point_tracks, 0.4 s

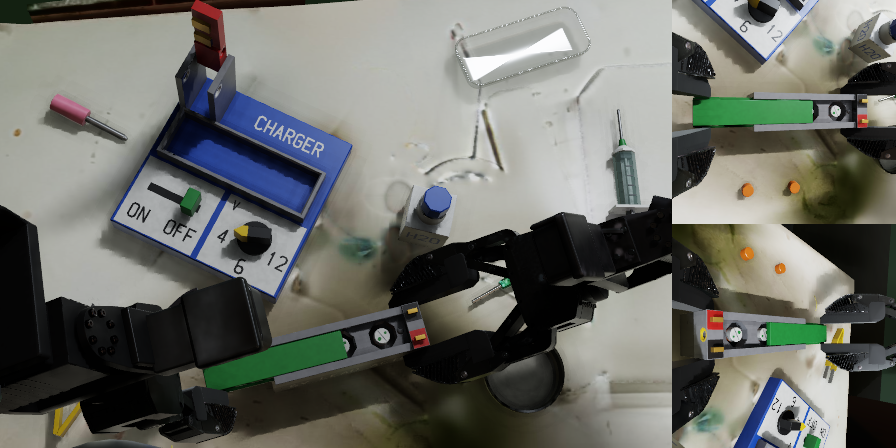R 64 96 847, -84 35 41, -25 -93 28, 40. L -103 127 795, 33 18 93, 25 93 -27, 29. Camera 857, 8 -31 -95
0: (532.0, 287.5, 0.798)
1: (417.3, 363.7, 0.839)
2: (398.8, 299.4, 0.856)
10: (138.6, 369.5, 0.684)
11: (219.4, 404.1, 0.788)
12: (206.8, 347.5, 0.802)

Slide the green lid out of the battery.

0: (532.0, 287.4, 0.797)
1: (415.4, 356.8, 0.841)
2: (400.8, 305.9, 0.854)
10: (75.4, 385.0, 0.678)
11: (162.3, 409.4, 0.785)
12: (154.1, 369.4, 0.795)
